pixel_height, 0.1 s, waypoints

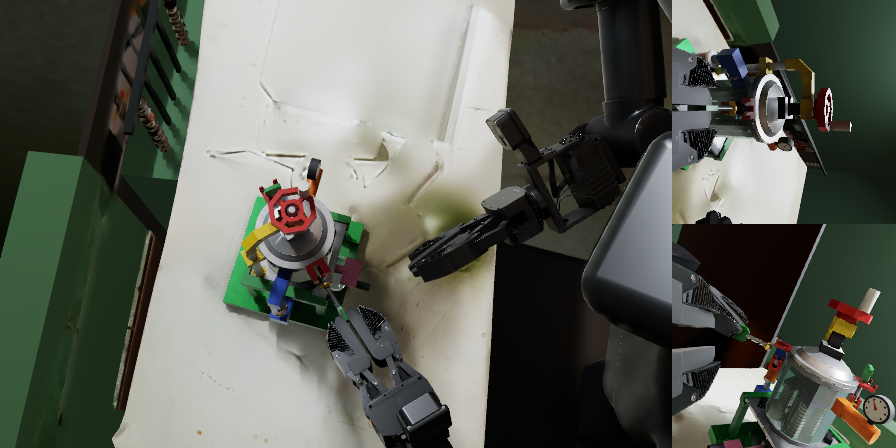R 110 899 220, -87 15 -46, -8 89 45, 18. L 16 907 147, -48 29 83, 87 0 50, 5. Camera 1105, 0 96 30, 100 0 0

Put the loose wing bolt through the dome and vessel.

R420267206501500500501 L344316198500500500495
